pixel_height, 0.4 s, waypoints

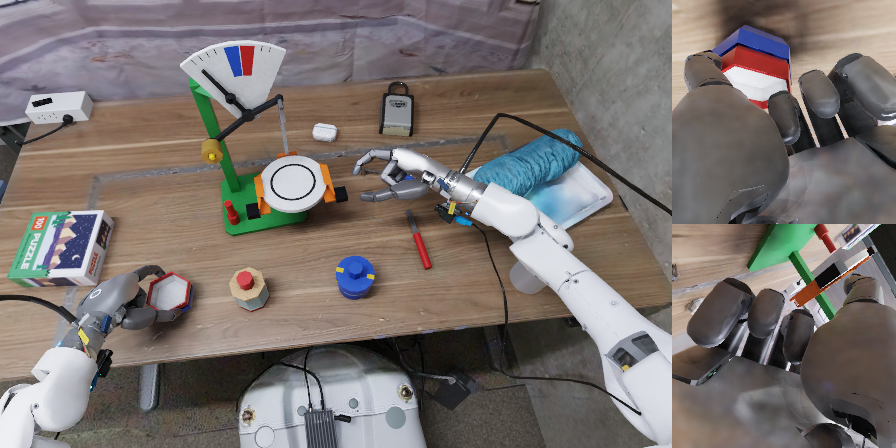R 52 635 459, -88 42 -20, 23 1 -97, 46, tips -48 -137 237, -46 -194 238, -14 -136 142, 7 -136 145, 23 -142 130. L -335 748 267, 35 91 23, -55 0 84, 71, tips -45 125 233, -47 213 234, -12 139 144, 10 141 147, 28 145 133. Camera 788, 0 86 50, 100 0 0

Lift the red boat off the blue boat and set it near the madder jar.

R363185153500500500501t500499500i500501500m500500500 L161294089499500500457t500499500i500499500
